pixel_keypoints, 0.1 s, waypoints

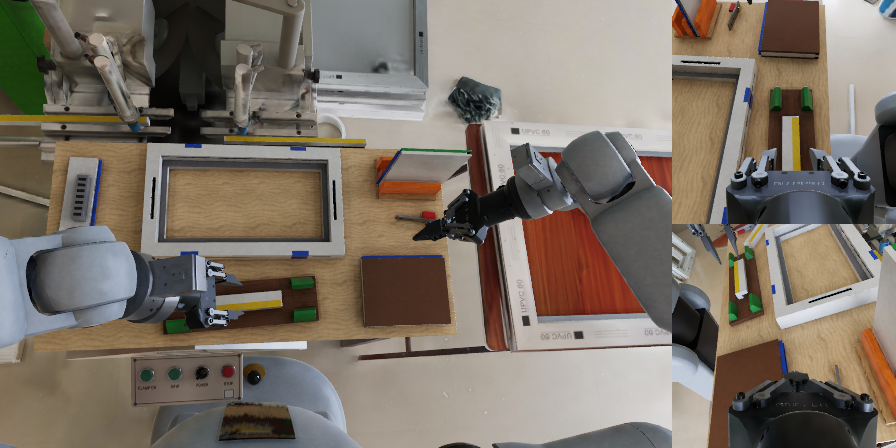R 138 23 865, -77 34 55, 4 -82 57, 0. L -147 113 774, 36 20 91, 11 96 -25, 41. Camera 1068, 16 -27 -95

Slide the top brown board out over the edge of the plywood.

R644485500580529502580515502 L355602500405643499402580501
